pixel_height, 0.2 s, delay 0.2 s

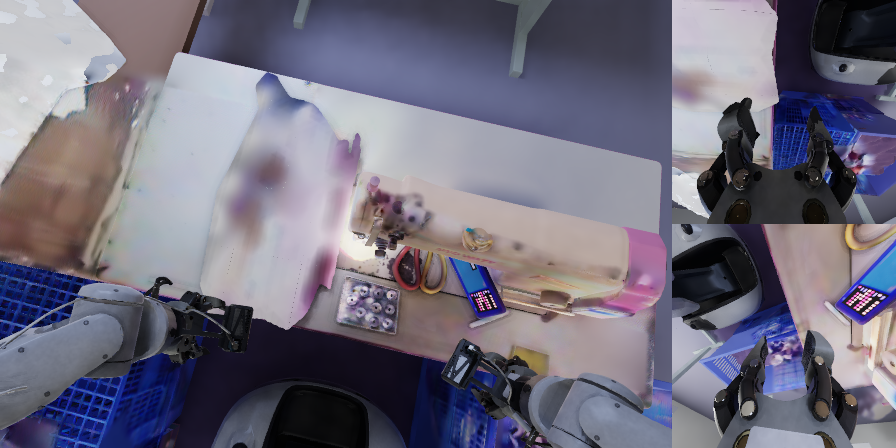R 297 784 -85, -18 98 11, 54 1 84, 49. L -187 784 2, 28 96 2, -13 6 -99, 70. Camera 916, 5 97 24, 100 -5 0

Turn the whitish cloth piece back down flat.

R484378132500500500501 L208326134501500500501
